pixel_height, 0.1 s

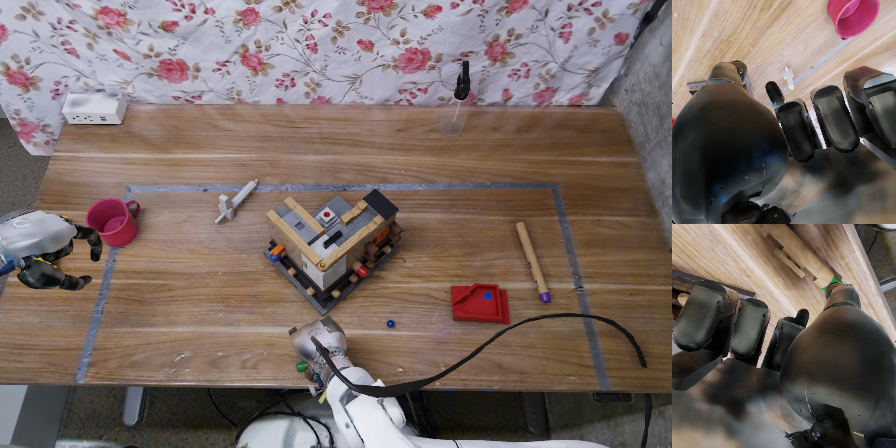R -57 989 257, -16 99 -3, 21 1 -98, 30, tips 1 -151 239, 2 -190 240, 9 -150 145, 31 -152 139, 49 -153 126. L -402 767 347, 25 97 -2, 9 0 100, 27, tips -33 153 225, -31 189 223, -17 159 128, 3 163 122, 21 171 111. Camera 1041, 0 87 49, 100 0 0

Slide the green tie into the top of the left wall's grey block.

R306361044500500500502t500499500i500501500m500500500 L090268275500500500503t500501500i500499500
